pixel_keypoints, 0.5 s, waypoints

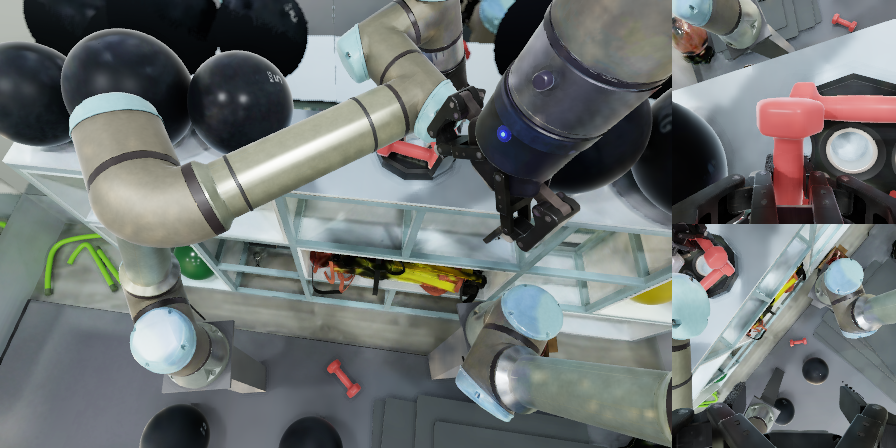R 137 -22 414, -8 39 92, 52 80 -30, 87. L 240 -207 801, 35 45 82, -87 -17 46, 27. Camera 1629, -2 -46 -89

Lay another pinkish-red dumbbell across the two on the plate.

R685370501596412502660534499 L608285500598349506633352493
